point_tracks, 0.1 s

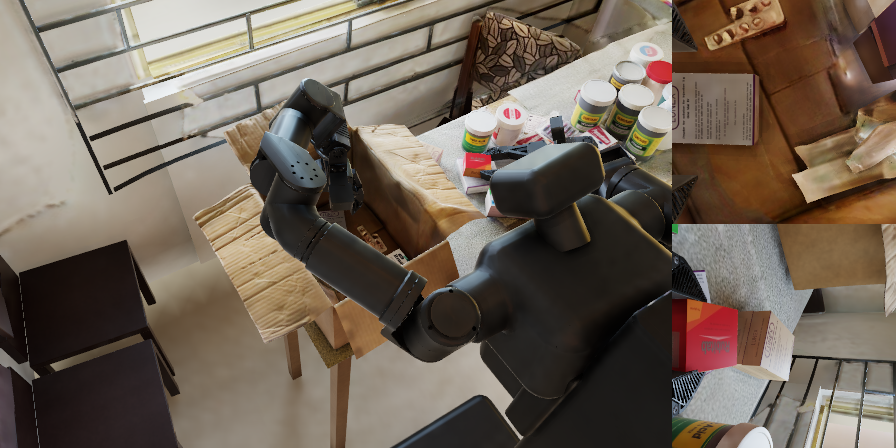R 383 -150 1545, -95 9 31, 11 -81 58, 51. L -12 -23 1389, -4 61 79, -99 9 -12, 92. Camera 1209, 1 -58 -81
0: (532.0, 160.6, 1.508)
1: (484.0, 176.6, 1.524)
2: (483.1, 156.2, 1.565)
10: (332.5, 179.9, 1.294)
11: (306.9, 216.4, 1.382)
12: (354.3, 212.3, 1.396)

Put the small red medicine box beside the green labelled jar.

0: (532.0, 160.7, 1.508)
1: (484.1, 179.6, 1.519)
2: (483.0, 153.7, 1.571)
10: (332.1, 183.6, 1.305)
11: (307.2, 219.5, 1.395)
12: (354.7, 215.4, 1.406)
